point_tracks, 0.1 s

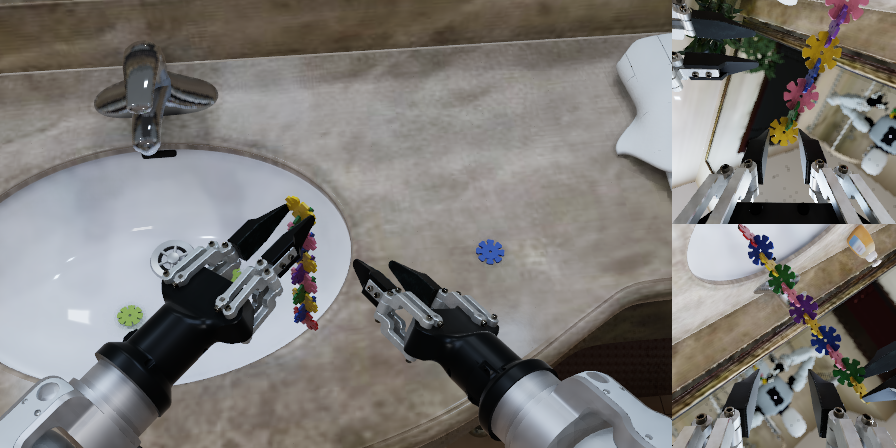R 38 40 837, -54 -50 68, -76 -6 -65, 43. L -37 -3 793, 64 -66 40, -71 -30 63, 31. Camera 963, 0 -52 -85
0: (465.8, 350.2, 0.755)
1: (405.6, 270.1, 0.857)
2: (352.8, 268.3, 0.816)
10: (191.4, 321.4, 0.745)
11: (271.5, 211.3, 0.809)
12: (313.2, 229.8, 0.777)

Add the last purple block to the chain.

0: (468.4, 352.7, 0.768)
1: (419.1, 288.5, 0.880)
2: (365.4, 276.8, 0.843)
10: (192.3, 322.8, 0.750)
11: (277.3, 215.9, 0.810)
12: (307.9, 229.4, 0.786)
